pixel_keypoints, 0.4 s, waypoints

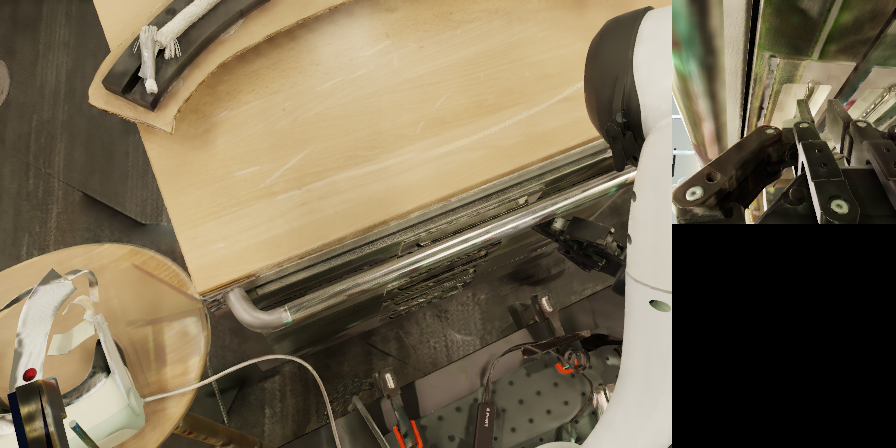R 270 -2 949, -83 -48 30, 16 31 94, 18. Camera 798, 0 -31 -95

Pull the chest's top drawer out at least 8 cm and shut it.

R772565510691490504687499501
